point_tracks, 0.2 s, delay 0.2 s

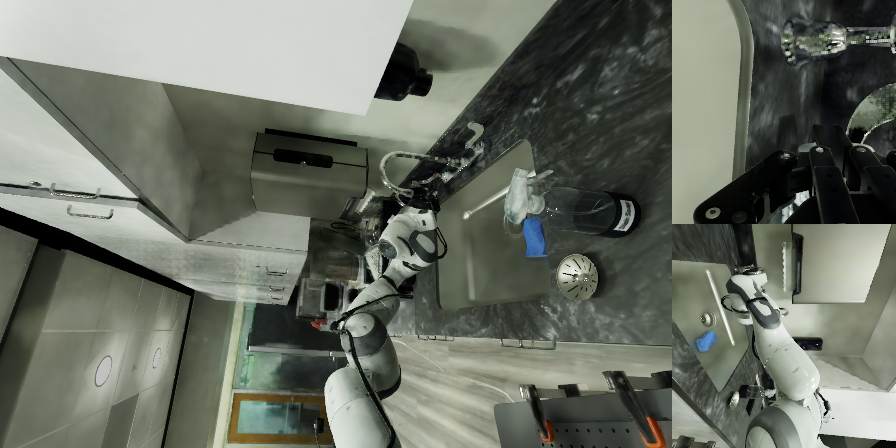R 350 -124 1189, 55 -59 59, -79 -60 15, 11. Camera 555, -98 -11 -14
0: (418.2, 208.4, 1.118)
1: (434.8, 192.6, 1.186)
2: (427.9, 187.7, 1.191)

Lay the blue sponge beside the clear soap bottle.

0: (419.9, 217.1, 1.072)
1: (440.1, 201.6, 1.135)
2: (432.6, 197.3, 1.145)
